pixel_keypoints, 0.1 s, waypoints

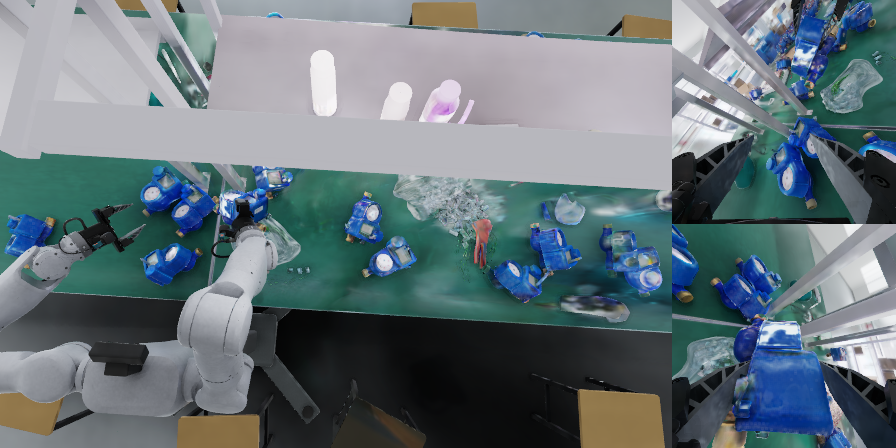R -304 -41 1180, -38 -53 76, 17 -85 -50, 72. L -611 -25 1163, 61 -52 60, 28 85 46, 71. Camera 1433, 0 -20 -98

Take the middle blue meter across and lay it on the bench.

R404501494393485485391463503 L278518496326512491312469488
